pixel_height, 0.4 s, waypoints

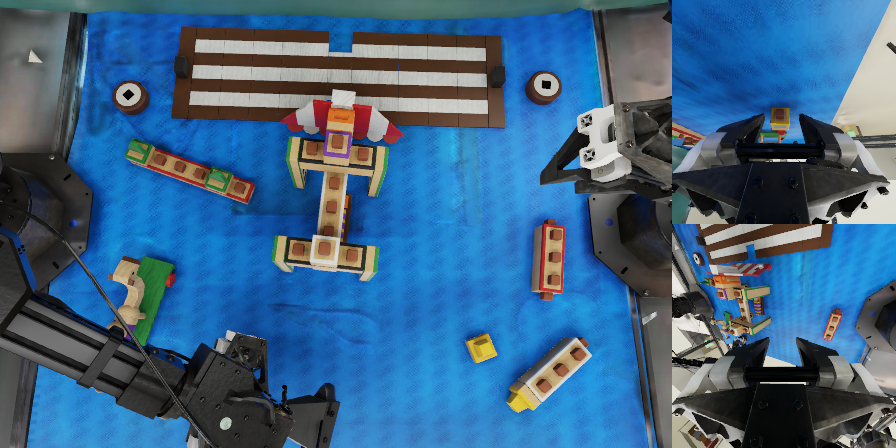R 239 444 139, -45 89 1, 89 45 -5, 45. L -162 652 -81, -47 88 11, -25 -1 -97, 56. Camera 678, 0 98 20, 100 0 0

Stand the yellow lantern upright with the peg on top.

R573178234500500500501 L206378029502501502500
